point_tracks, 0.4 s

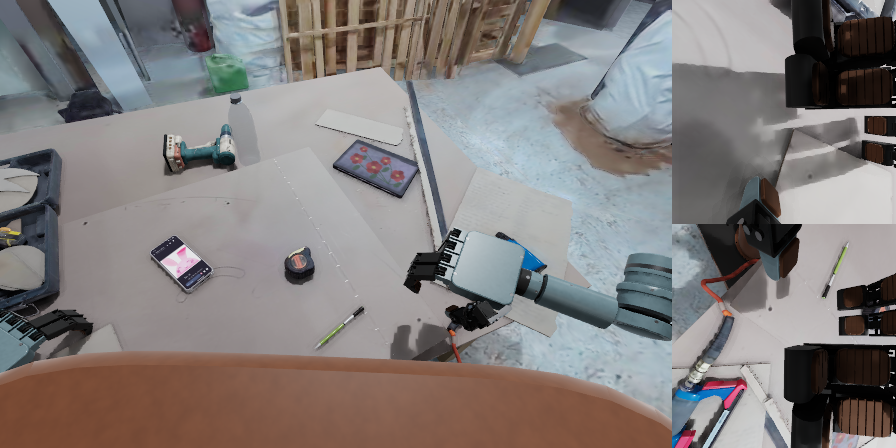R 187 134 593, -1 60 80, 62 63 -47, 58, tips -74 -68 112, -85 -135 118, -63 -149 116, -14 -81 61, 5 -92 52. L -552 265 622, -18 64 75, 7 -75 66, 99, tips -71 58 116, -96 170 113, -73 184 109, -12 82 61, 8 92 53. Base. Camera 687, 3 -61 -79
0: (457.0, 263.9, 0.497)
1: (421.3, 281.0, 0.611)
2: (453.4, 312.1, 0.575)
3: (-0.074, -0.068, 0.112)
4: (-0.085, -0.135, 0.118)
5: (-0.063, -0.149, 0.116)
6: (-0.014, -0.081, 0.061)
7: (0.005, -0.092, 0.052)
10: (16.9, 337.4, 0.532)
11: (71.0, 330.6, 0.661)
12: (30.7, 393.9, 0.583)
13: (-0.071, 0.058, 0.116)
14: (-0.096, 0.170, 0.113)
15: (-0.073, 0.184, 0.109)
16: (-0.012, 0.082, 0.061)
17: (0.008, 0.092, 0.053)
base: (0.000, 0.000, 0.000)

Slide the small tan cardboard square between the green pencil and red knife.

0: (456.9, 263.8, 0.497)
1: (420.8, 280.6, 0.611)
2: (453.8, 312.5, 0.574)
4: (-0.085, -0.134, 0.118)
6: (-0.014, -0.082, 0.062)
7: (0.005, -0.092, 0.053)
10: (30.1, 335.5, 0.535)
11: (82.5, 328.5, 0.664)
12: (41.7, 391.6, 0.586)
13: (-0.070, 0.058, 0.116)
15: (-0.073, 0.183, 0.109)
17: (0.008, 0.091, 0.053)
